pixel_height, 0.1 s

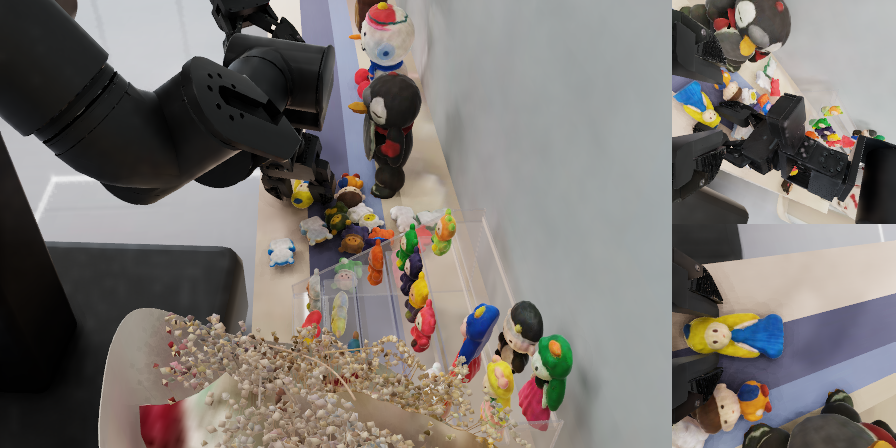R -52 670 834, 9 90 43, 98 0 -21, 37. L -84 495 916, 49 56 -67, -81 0 -59, 48. Camera 681, 0 66 75, 100 0 0

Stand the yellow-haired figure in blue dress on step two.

R303195016499500500493 L281076186500500500501
